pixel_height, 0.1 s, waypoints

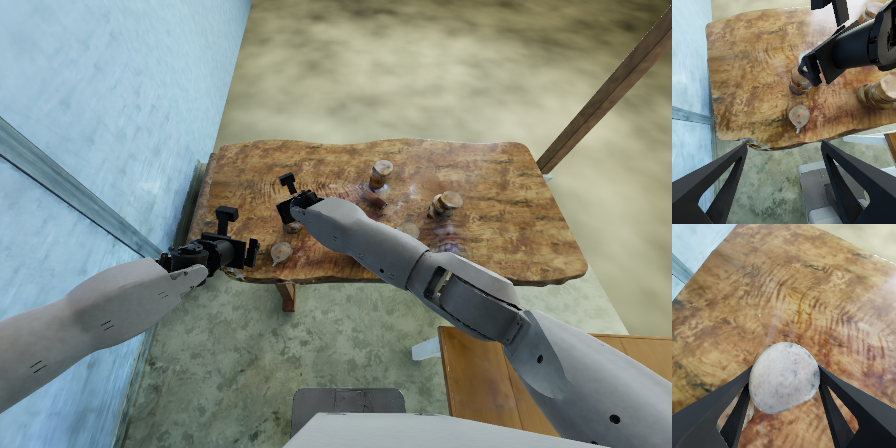R -135 739 523, -30 78 55, 87 0 49, 72. L -247 637 332, 12 77 63, 98 0 -19, 89. Head 0 58. Camera 849, 0 85 53, 100 0 0

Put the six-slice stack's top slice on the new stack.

R292209102501501501460 L241244211500500500501 E500501
